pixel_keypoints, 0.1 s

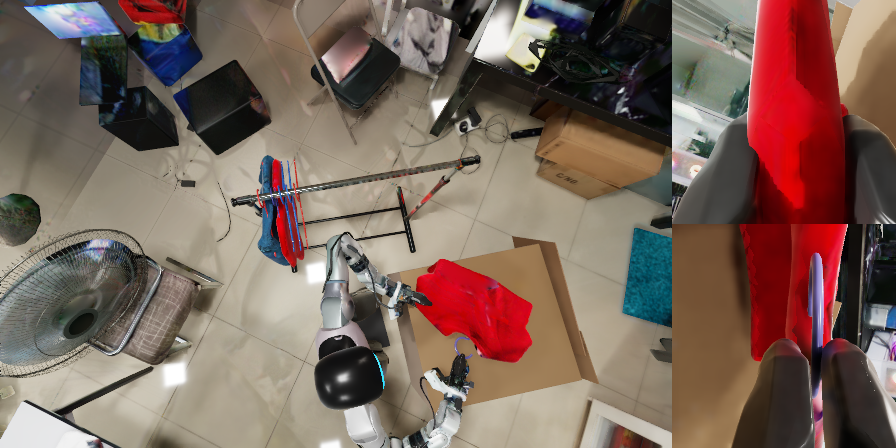R 378 406 978, 41 -74 53, 24 -48 -85, 3. L 286 259 1041, 91 41 -9, -16 54 83, 22. Camera 1222, 0 -18 -98

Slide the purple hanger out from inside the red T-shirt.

R616763496623702492626701500 L554596499588621491590618509
